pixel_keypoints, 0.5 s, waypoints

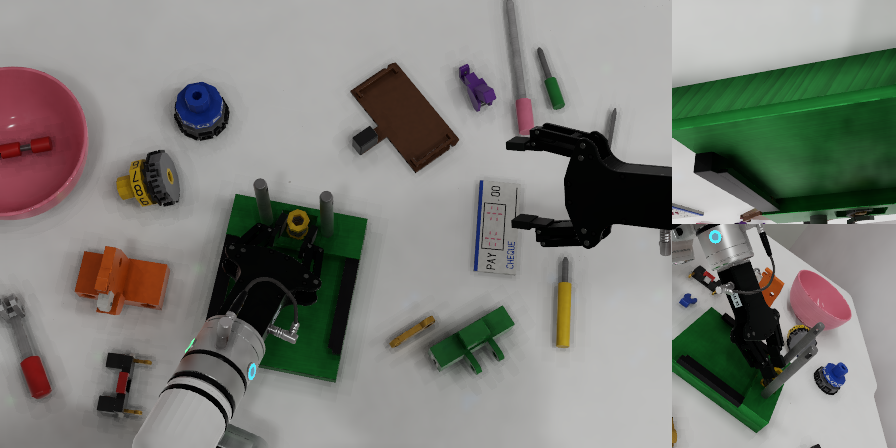R 156 -33 913, -80 -11 59, -11 -94 -33, 62. L -38 9 1027, 33 -62 71, -92 -37 10, 25. Camera 1035, 0 -30 -95

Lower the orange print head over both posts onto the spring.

R832462500692510500687368500 L293740413315570422373593422
